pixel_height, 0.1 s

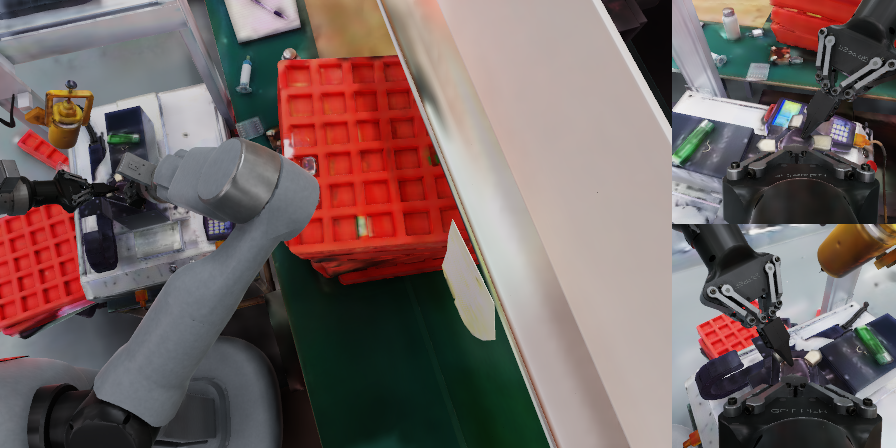R -476 988 369, -68 71 21, 29 0 96, 0. L -500 988 373, 63 71 33, 46 1 -89, 0. Camera 1168, 0 96 28, 100 0 0

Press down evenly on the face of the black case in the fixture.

R126190180500500500500 L115189179500500500500
